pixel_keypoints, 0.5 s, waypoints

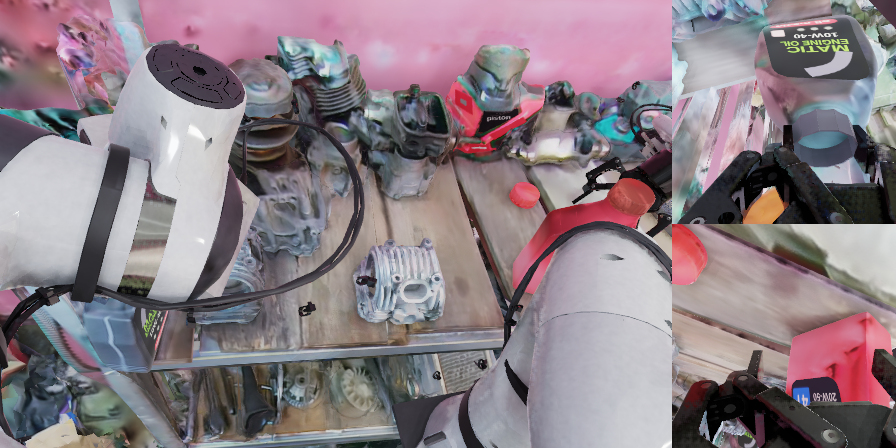R 456 0 851, -69 59 42, 47 80 -37, 87. L -270 57 570, -51 47 72, -17 76 -62, 50. Camera 698, 10 -62 -78

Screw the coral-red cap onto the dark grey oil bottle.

R774400533703442558750502560 L297500500271585523283556479
